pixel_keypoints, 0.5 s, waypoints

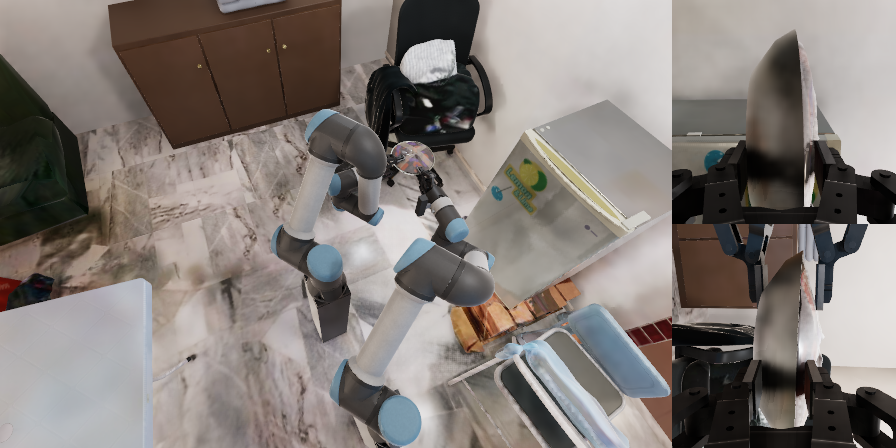R 322 -192 1328, -30 -77 56, -3 -58 -81, 26. L 247 -239 1357, 92 -33 19, 0 -49 -87, 40. Camera 1177, 0 -50 -87

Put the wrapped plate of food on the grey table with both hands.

R583435492567408487568399494 L518407486546387503545393477
